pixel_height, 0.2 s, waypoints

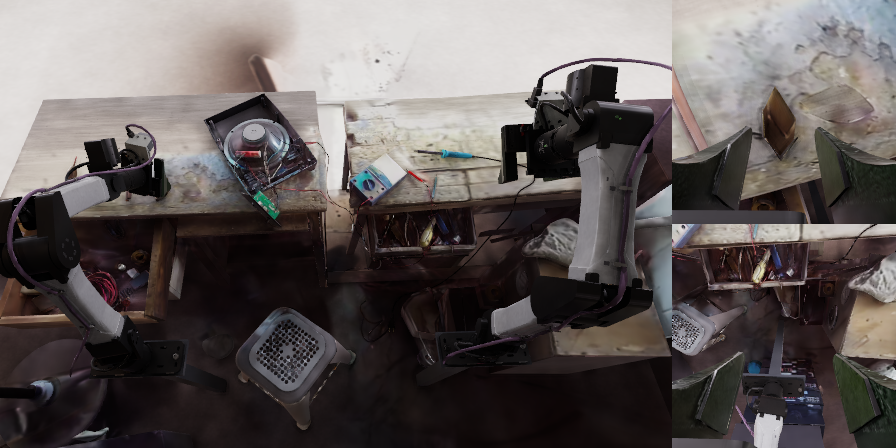R 377 620 441, -2 88 47, 100 0 6, 87. L -501 881 602, 16 69 70, 97 1 -24, 61. Camera 933, 0 88 47, 100 0 0

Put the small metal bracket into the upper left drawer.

R524176313 L159186036498503499501
